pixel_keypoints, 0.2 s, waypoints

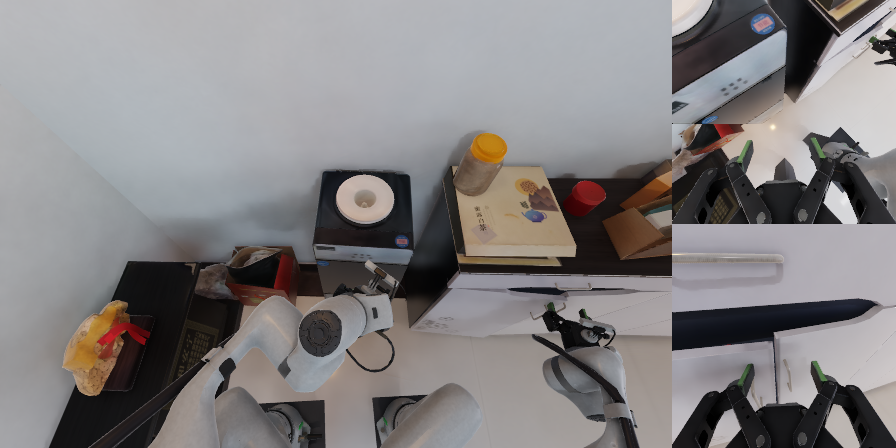R 780 281 1008, 27 -64 71, 96 18 -21, 86. L 87 207 777, 33 11 94, 79 51 -34, 86. Camera 1305, -4 -51 -86

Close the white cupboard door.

R733657520708604513741617516 L521629500550636500517600500
